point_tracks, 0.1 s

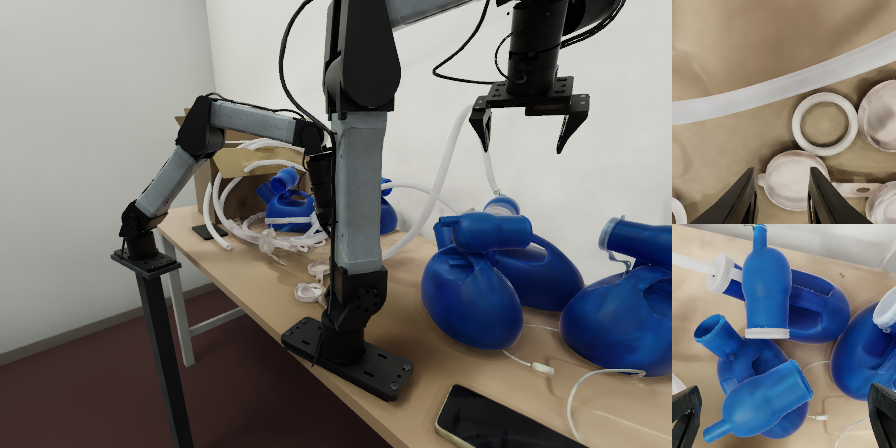R 298 -130 486, 27 73 63, 83 16 -53, 98. L 1 34 728, 21 92 34, 17 31 -93, 31. Camera 333, 0 -95 -30
0: (531.7, 64.2, 0.410)
1: (481.3, 142.9, 0.518)
2: (566.7, 143.9, 0.454)
10: (325.5, 190.4, 0.686)
11: (338.2, 241.9, 0.704)
12: (334.5, 234.4, 0.751)

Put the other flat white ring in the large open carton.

0: (531.6, 64.1, 0.410)
1: (481.2, 142.8, 0.517)
2: (566.7, 143.9, 0.454)
10: (327.5, 195.8, 0.685)
11: (339.0, 247.7, 0.700)
12: (335.8, 239.9, 0.749)
